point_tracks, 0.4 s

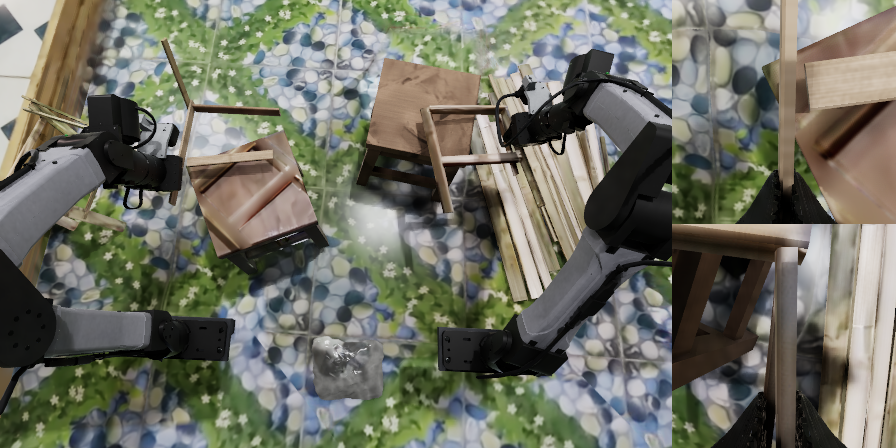R 401 -199 779, -17 0 99, 98 -14 16, 15. L -338 -96 712, 3 -1 100, 100 5 -3, 6. Camera 1005, -2 -22 -97
0: (551.6, 122.0, 0.660)
1: (503.4, 138.3, 0.776)
2: (517.0, 136.8, 0.781)
10: (141.1, 169.3, 0.592)
11: (181.5, 178.5, 0.711)
12: (169.4, 177.9, 0.712)

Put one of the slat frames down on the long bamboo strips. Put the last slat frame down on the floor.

0: (576.9, 141.6, 0.643)
1: (521.8, 151.6, 0.755)
2: (528.8, 149.7, 0.760)
10: (132.4, 148.8, 0.614)
11: (169.4, 160.6, 0.734)
12: (160.2, 161.7, 0.734)
